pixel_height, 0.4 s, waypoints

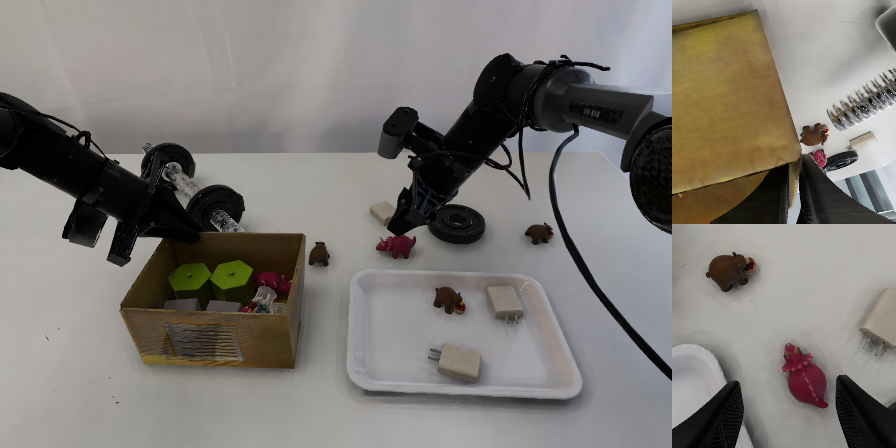R 93 370 515, -43 87 22, 42 -2 91, 54. L -198 362 467, 66 73 17, 6 -27 96, 6. Camera 457, -1 60 80, 100 1 0

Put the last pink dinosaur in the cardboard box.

R416211083502491500501 L189232095500500500495
